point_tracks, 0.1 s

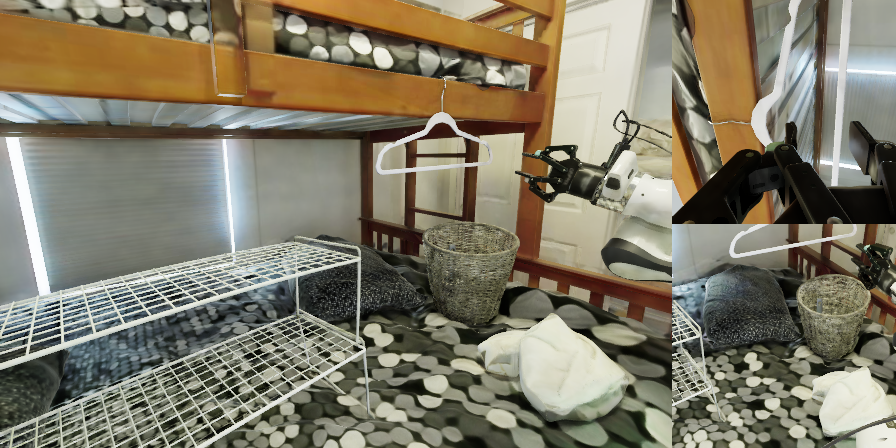R 465 -149 811, -67 -40 63, -15 90 41, 43. Camera 545, -2 -98 -21
0: (578.9, 179.2, 0.736)
1: (529.0, 151.3, 0.798)
2: (519.1, 176.1, 0.824)

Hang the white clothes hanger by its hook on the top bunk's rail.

0: (578.7, 178.9, 0.736)
1: (528.8, 151.0, 0.799)
2: (519.0, 175.5, 0.824)
